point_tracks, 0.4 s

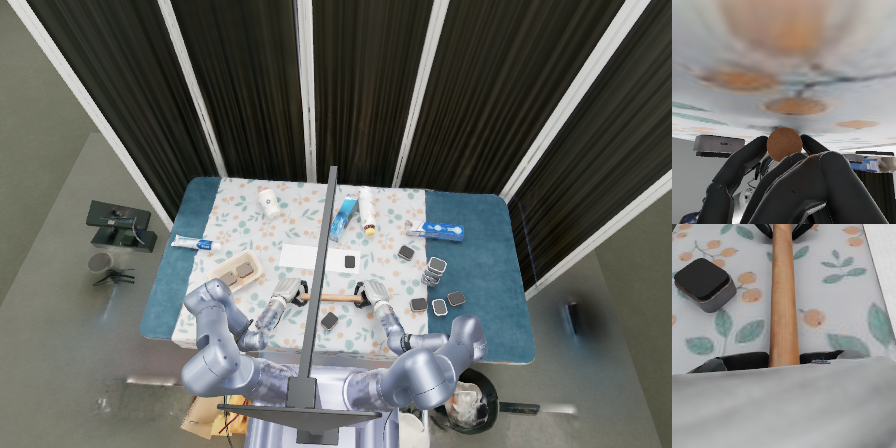R 72 270 1374, -78 32 54, 4 -83 56, 25, tips -11 96 117, -25 118 139, -30 80 93, -38 85 71, -52 85 59. L -107 266 1378, 81 36 46, 4 -82 56, 25, tips 19 94 114, 42 118 135, 34 78 80, 43 82 63, 56 84 49. Camera 1329, 1 -52 -86
0: (384.0, 291.1, 1.309)
1: (355.8, 304.6, 1.362)
2: (356.0, 292.9, 1.387)
3: (-0.011, 0.096, 0.117)
4: (-0.025, 0.118, 0.139)
5: (-0.030, 0.080, 0.093)
6: (-0.038, 0.085, 0.071)
7: (-0.052, 0.085, 0.059)
10: (277.1, 288.2, 1.323)
11: (306.9, 291.7, 1.391)
12: (305.8, 303.3, 1.365)
13: (0.019, 0.094, 0.114)
14: (0.042, 0.118, 0.135)
15: (0.034, 0.078, 0.080)
16: (0.043, 0.082, 0.063)
17: (0.056, 0.084, 0.049)

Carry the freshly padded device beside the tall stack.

0: (384.1, 290.9, 1.310)
1: (356.0, 307.7, 1.356)
2: (356.4, 289.6, 1.395)
3: (-0.013, 0.091, 0.124)
4: (-0.025, 0.126, 0.141)
10: (277.2, 287.9, 1.323)
11: (307.3, 288.4, 1.398)
12: (305.5, 306.5, 1.358)
13: (0.023, 0.089, 0.121)
14: (0.042, 0.122, 0.136)
